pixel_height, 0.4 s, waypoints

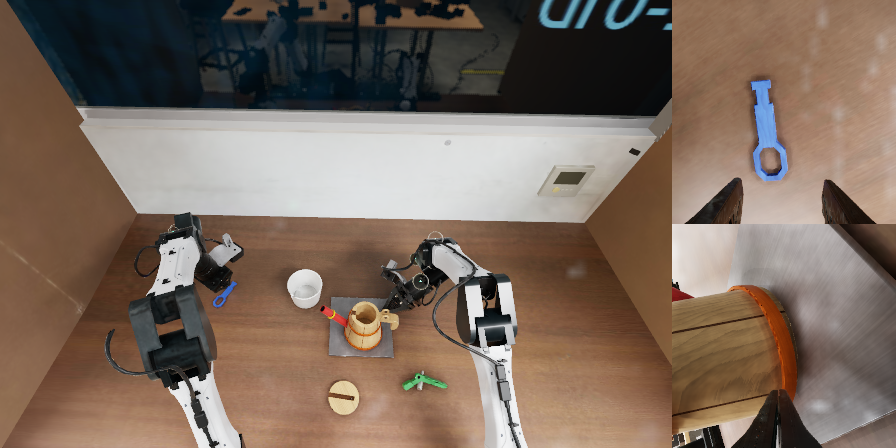R 144 848 433, -76 55 -36, 45 83 31, 0. L -306 791 491, 9 97 23, 83 6 -56, 37. Camera 889, 1 75 66, 100 -1 0

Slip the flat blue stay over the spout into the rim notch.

R386311042 L219283077497489496501
